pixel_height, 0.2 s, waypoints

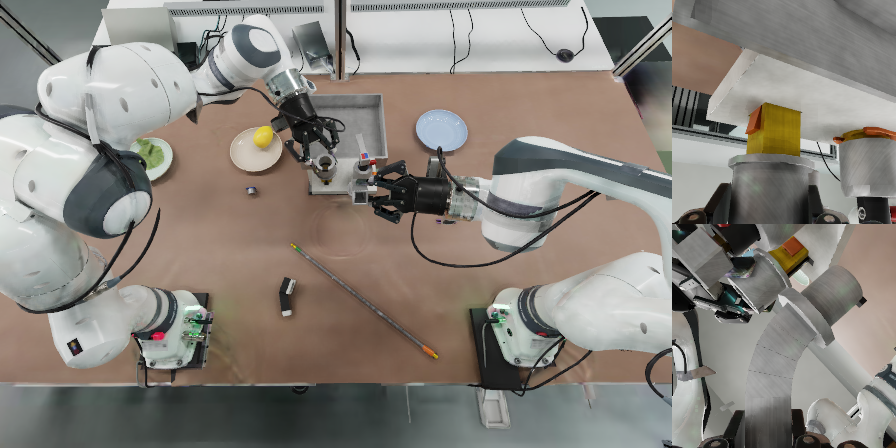R 51 547 281, -97 17 18, 2 76 -64, 31. L -32 617 391, 44 50 -75, 85 3 52, 49. Camera 937, -1 94 35, 100 1 0

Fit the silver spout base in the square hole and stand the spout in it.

R362191390500500500469 L325168306500500502460
